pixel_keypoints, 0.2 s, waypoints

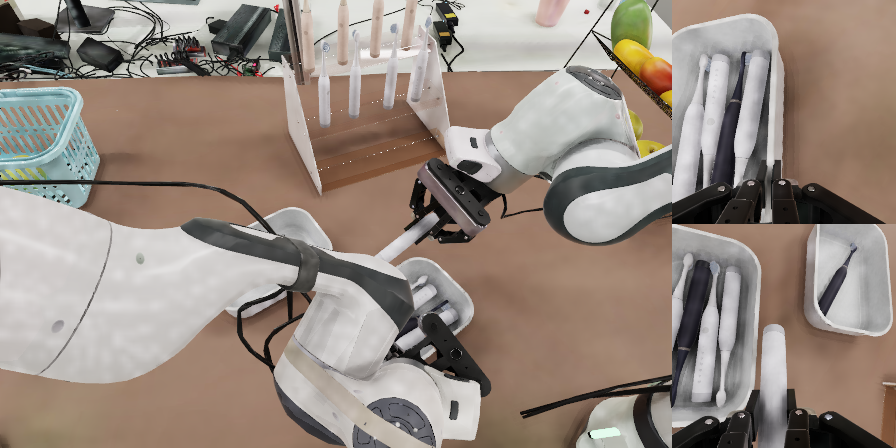R 144 13 764, -46 51 73, -60 -78 17, 24. L 120 237 704, 20 15 97, 58 78 -24, 8. Camera 769, 0 -59 -80

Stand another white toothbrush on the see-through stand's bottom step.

R626425520588480537580468528 L569739500576724502569708499
